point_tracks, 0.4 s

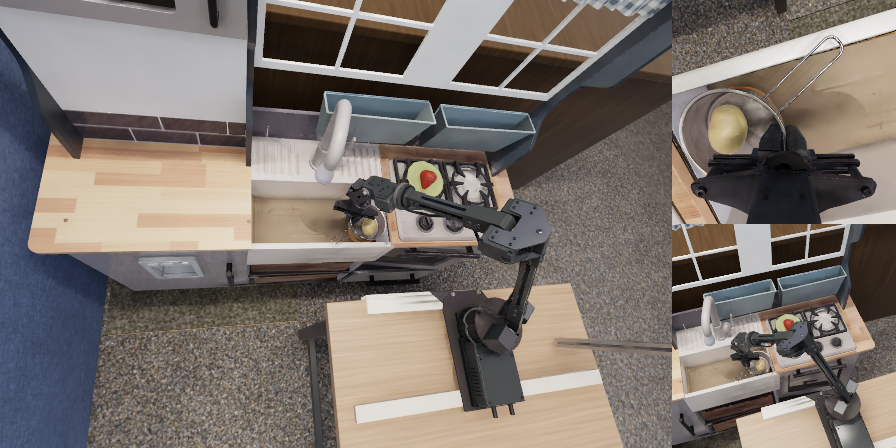R 35 -16 816, -23 34 91, -96 -25 -15, 5. Camera 700, 25 -33 -91
0: (366.1, 196.2, 0.706)
1: (355.7, 218.5, 0.817)
2: (345.7, 215.9, 0.814)

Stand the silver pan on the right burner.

0: (386.7, 173.1, 0.622)
1: (369.9, 200.4, 0.733)
2: (361.1, 197.8, 0.730)
